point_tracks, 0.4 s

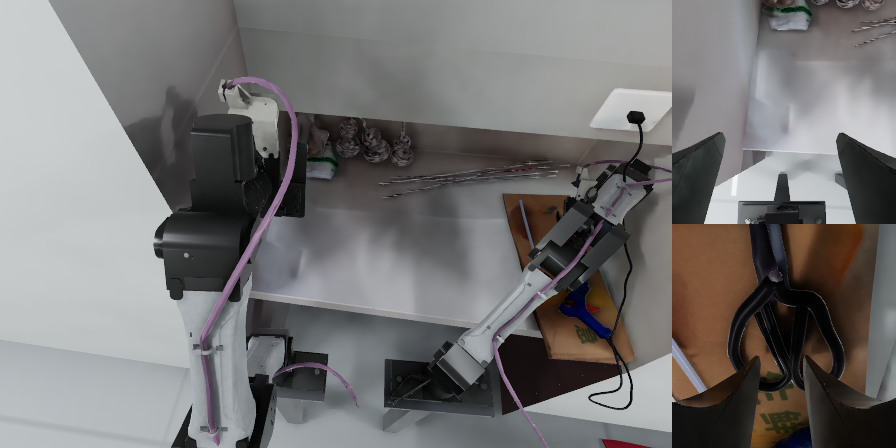R 583 45 994, 6 36 93, 97 19 -13, 32. L -106 -60 602, 7 -45 89, 100 9 -3, 85. Camera 896, 2 -54 -84
0: (595.0, 224.9, 0.882)
1: (557.8, 240.0, 0.997)
2: (579.5, 244.0, 0.991)
10: (244.8, 219.3, 0.495)
11: (300.6, 187.6, 0.600)
12: (232.2, 181.9, 0.604)

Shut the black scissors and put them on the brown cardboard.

0: (602.6, 218.4, 0.858)
1: (564.4, 233.3, 0.974)
2: (587.4, 237.0, 0.967)
10: (244.6, 219.2, 0.495)
11: (300.6, 187.5, 0.600)
12: (232.0, 181.7, 0.603)
